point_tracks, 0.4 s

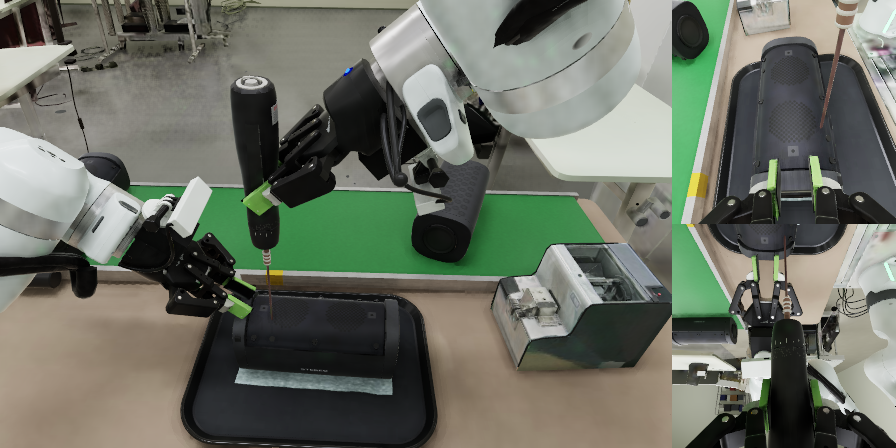R -78 -35 457, -77 51 39, 1 62 -79, 37. L -129 105 613, 77 54 34, -8 61 -79, 30. Camera 576, 1 -79 -62
0: (351.3, 120.7, 0.410)
1: (264.0, 175.4, 0.479)
2: (257.0, 206.2, 0.434)
10: (165.0, 255.0, 0.572)
11: (238.4, 313.2, 0.594)
12: (247.1, 286.5, 0.633)

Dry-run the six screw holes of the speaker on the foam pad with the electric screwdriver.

0: (329.5, 121.9, 0.406)
1: (241.3, 185.7, 0.460)
2: (238.0, 196.7, 0.444)
10: (164.8, 259.2, 0.574)
11: (237.3, 317.7, 0.596)
12: (246.2, 290.8, 0.635)
